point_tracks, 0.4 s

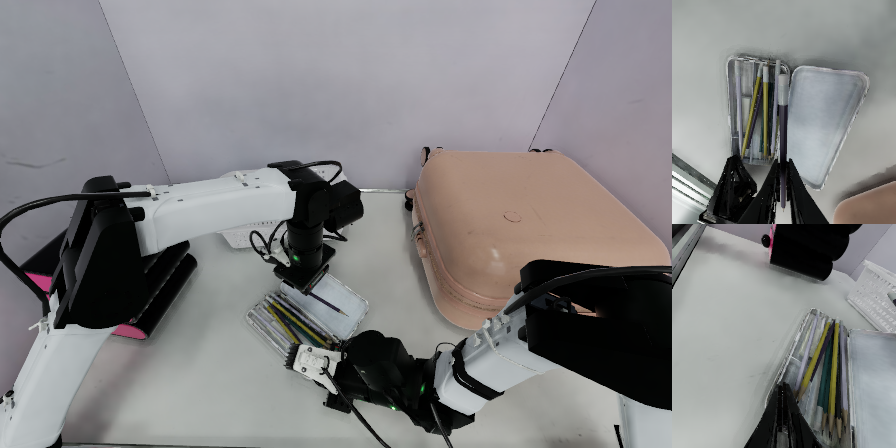R -50 261 574, -80 10 59, 26 -83 49, 0. L -58 125 613, -6 71 70, 55 -56 62, 5. Camera 601, 2 -75 -66
0: (364.6, 380.6, 0.503)
1: (306.7, 373.4, 0.569)
2: (310.0, 361.8, 0.579)
10: (305.5, 247.4, 0.530)
11: (310.0, 283.9, 0.621)
12: (302.2, 292.8, 0.606)

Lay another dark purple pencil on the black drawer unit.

10: (302.9, 246.6, 0.536)
11: (304.9, 284.9, 0.624)
12: (298.6, 291.7, 0.611)
